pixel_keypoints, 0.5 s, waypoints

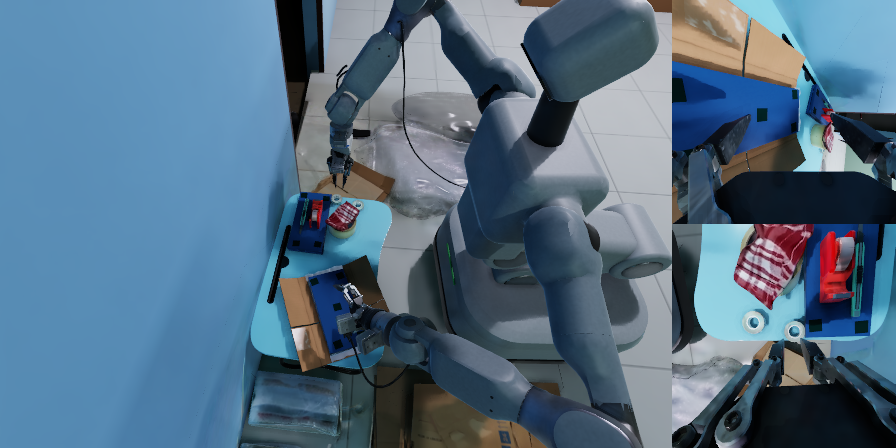R 13 -140 1302, -2 74 67, -100 -8 5, 24. L 4 224 1032, -56 -12 82, -20 -94 -27, 101. Camera 1082, 0 -55 -83

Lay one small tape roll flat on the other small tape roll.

R506405511509447510500447509 L526634500497585499505643501
